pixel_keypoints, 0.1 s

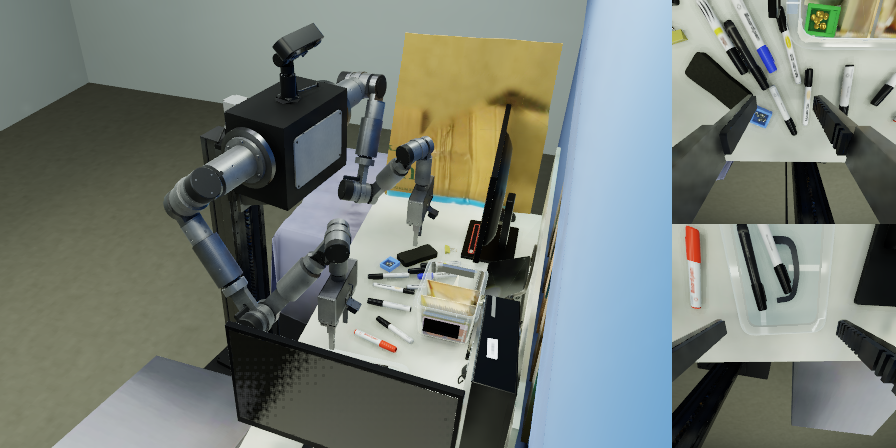R 7 267 1567, 1 83 56, -34 53 -78, 91. L 244 40 1894, 0 82 57, -32 54 -78, 48. Base. Camera 1285, 0 -83 -56

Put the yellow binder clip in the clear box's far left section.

R502605500511638502495685498 L590477518584533521587516516 B500500500
